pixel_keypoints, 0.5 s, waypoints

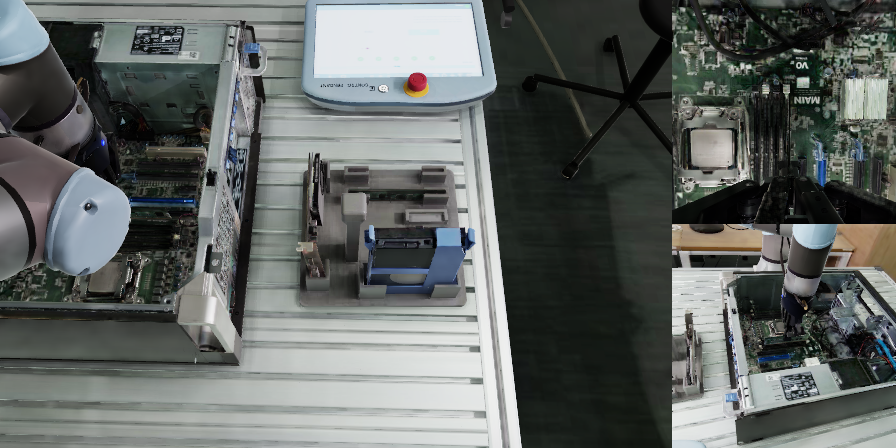R -285 -21 752, 1 46 89, 2 -89 46, 2. Camera 734, -1 -46 -89

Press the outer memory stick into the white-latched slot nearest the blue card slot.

R245404506281489506283471503
